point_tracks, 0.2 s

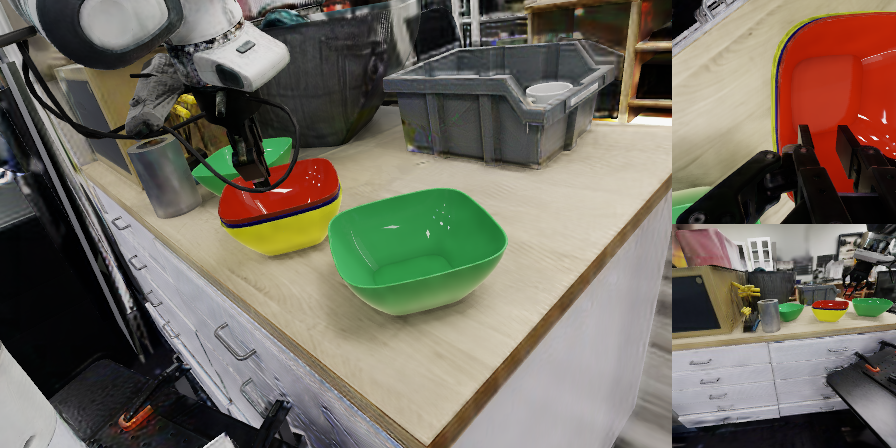R -106 -66 600, 16 65 74, -16 -72 67, 24. Camera 356, -20 -86 -48
0: (232.8, 104.9, 0.511)
1: (262.3, 187.7, 0.585)
2: (261.1, 167.8, 0.615)

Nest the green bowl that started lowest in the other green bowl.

0: (201.6, 82.0, 0.557)
1: (233.3, 162.8, 0.628)
2: (237.3, 145.2, 0.658)
